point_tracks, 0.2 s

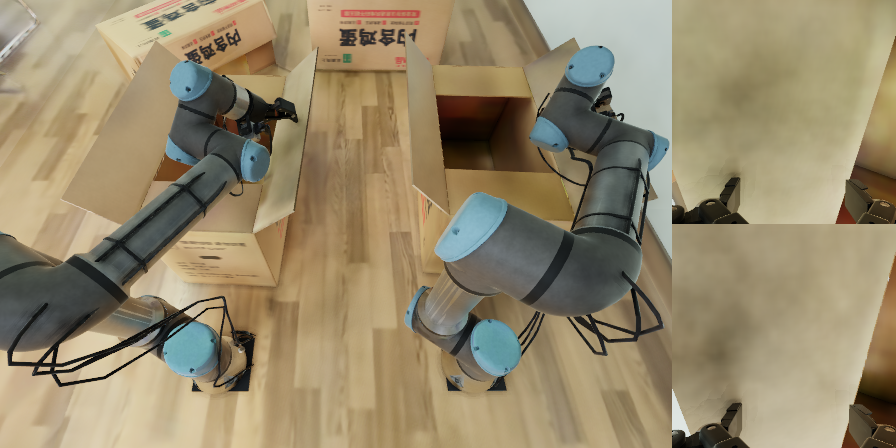R 632 -291 926, 47 3 88, -86 21 46, 87. L -144 -269 933, 46 2 89, -87 23 44, 87. Camera 1037, -2 -53 -85
0: (576.7, 100.4, 0.820)
1: (594.2, 108.7, 0.901)
2: (547.5, 122.7, 0.950)
10: (253.4, 111.0, 0.826)
11: (267.7, 131.8, 0.956)
12: (299.1, 117.6, 0.909)

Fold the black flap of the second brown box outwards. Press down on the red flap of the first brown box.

0: (577.6, 102.9, 0.826)
1: (594.6, 111.3, 0.908)
2: (548.1, 125.1, 0.956)
10: (255.6, 112.8, 0.831)
11: (269.2, 133.4, 0.961)
12: (300.8, 119.4, 0.914)
